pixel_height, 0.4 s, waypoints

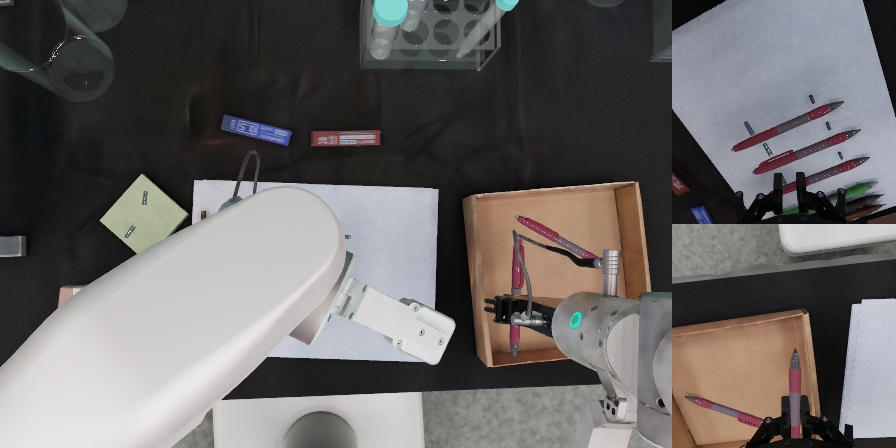R 205 511 -68, 0 100 0, -100 0 5, 9. L -35 535 -15, 0 100 0, -44 0 -90, 13. Camera 594, 2 100 4, 100 -2 0

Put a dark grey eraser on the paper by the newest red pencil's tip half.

R420286066500499500491 L192296085500579501499
